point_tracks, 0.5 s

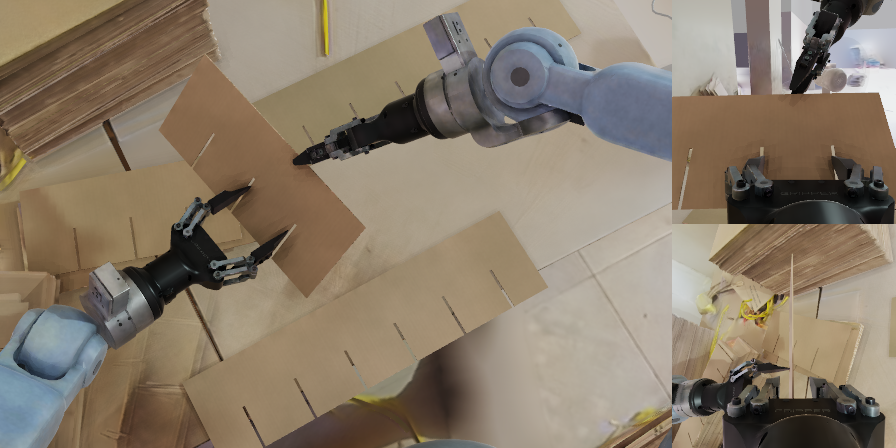R -32 -80 1102, -78 25 58, 53 -24 81, 33. L -89 -15 1146, 75 -52 40, 64 74 -23, 74. Camera 1292, 0 -31 -95
0: (390.3, 125.8, 1.033)
1: (296.4, 161.1, 1.081)
2: (320.9, 153.2, 1.124)
10: (185.8, 263.8, 1.098)
11: (288.2, 239.6, 1.135)
12: (241.7, 184.4, 1.157)

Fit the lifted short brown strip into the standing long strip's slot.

0: (373.1, 130.8, 1.044)
1: (281.1, 165.2, 1.092)
2: (305.5, 157.3, 1.135)
10: (186.6, 264.3, 1.098)
11: (286.4, 237.1, 1.136)
12: (245.3, 188.2, 1.156)
